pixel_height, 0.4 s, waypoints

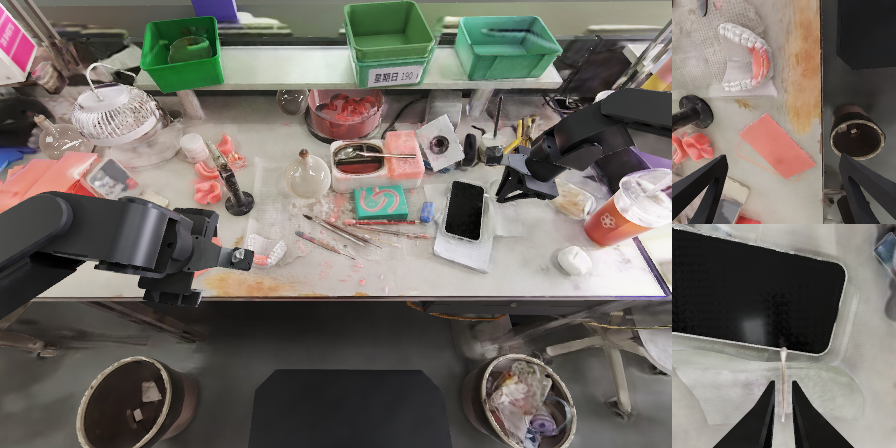R 336 507 361, -25 97 4, 15 0 99, 13. L -214 431 186, 1 97 25, -13 25 -96, 85. Base. Camera 538, -1 86 51, 100 2 0

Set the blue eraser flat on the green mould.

R502198033498498499499 L204262107500500500501 B500500500
